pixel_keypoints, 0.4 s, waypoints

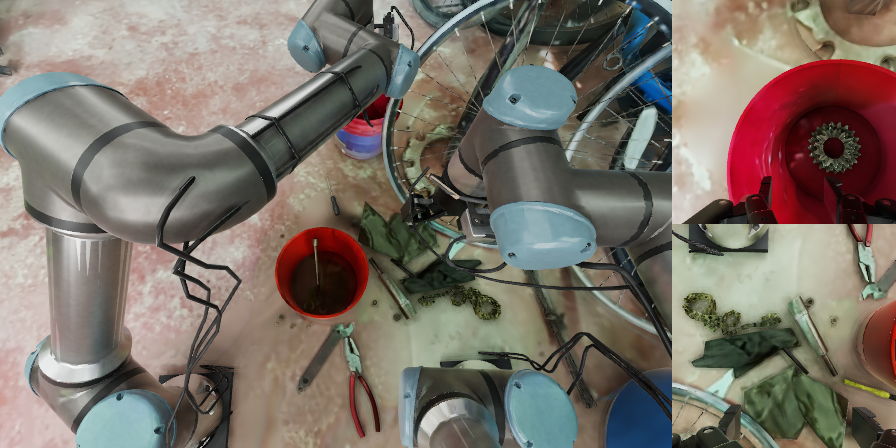R 187 5 584, -2 42 91, -100 3 -4, 87. L 63 -364 802, 13 18 97, -4 98 -18, 47. Camera 766, 2 -41 -91

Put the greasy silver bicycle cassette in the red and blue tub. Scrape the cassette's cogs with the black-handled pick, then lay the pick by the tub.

R622456500627502500569505500 L521218446524302450525245459
